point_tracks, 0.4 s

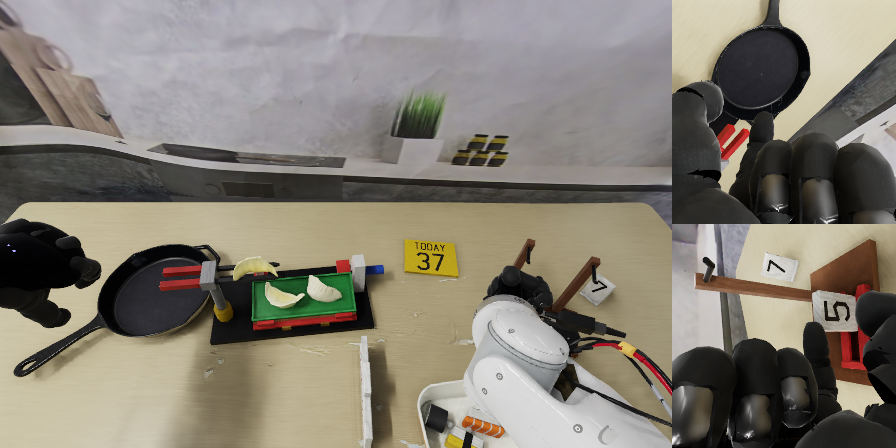R 327 159 577, 74 57 36, -19 68 -70, 30, tips -41 -143 187, -24 -179 187, -26 -129 97, -21 -133 86, 2 -125 79. L -341 96 458, -7 70 71, 0 -71 70, 33, tips -39 128 201, -18 166 196, -20 121 110, -9 124 99, -1 121 84. Camera 615, -1 -70 -72
0: (495.7, 284.4, 0.534)
1: (535.9, 309.3, 0.594)
2: (542.4, 336.5, 0.559)
3: (-0.041, -0.143, 0.187)
4: (-0.024, -0.179, 0.187)
5: (-0.026, -0.129, 0.097)
6: (-0.021, -0.133, 0.086)
7: (0.002, -0.125, 0.079)
10: (17.0, 236.1, 0.373)
11: (79.9, 282.0, 0.477)
12: (58.4, 318.0, 0.440)
13: (-0.039, 0.128, 0.201)
14: (-0.018, 0.166, 0.196)
15: (-0.020, 0.121, 0.110)
16: (-0.009, 0.124, 0.099)
17: (-0.001, 0.121, 0.084)

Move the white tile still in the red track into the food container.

0: (484.5, 274.8, 0.567)
1: (529.9, 301.1, 0.617)
2: (532.8, 326.1, 0.584)
10: (16.9, 236.0, 0.373)
11: (79.8, 282.2, 0.477)
12: (58.5, 317.8, 0.440)
13: (-0.039, 0.127, 0.201)
14: (-0.018, 0.166, 0.197)
